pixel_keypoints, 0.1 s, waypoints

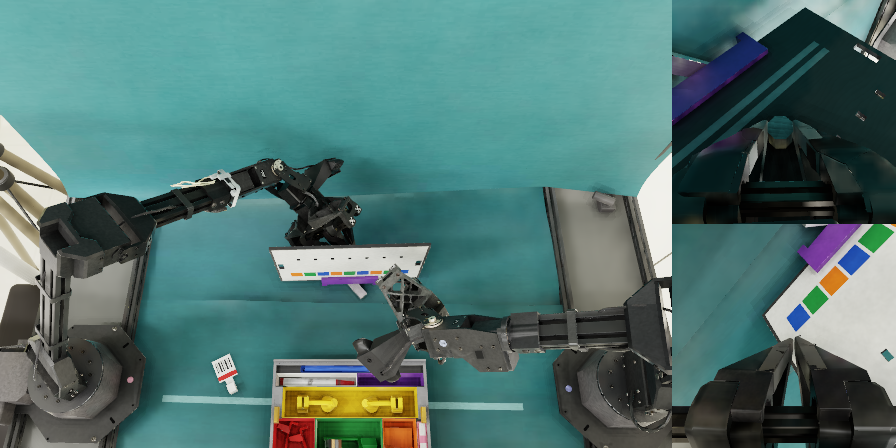R 126 118 956, -7 -18 98, -68 -71 -18, 0. L 23 55 993, 64 68 35, 68 -30 -67, 17. Camera 1031, -2 -42 -91

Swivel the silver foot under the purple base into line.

R573633508565608508555599509 L468476503515542510507546498
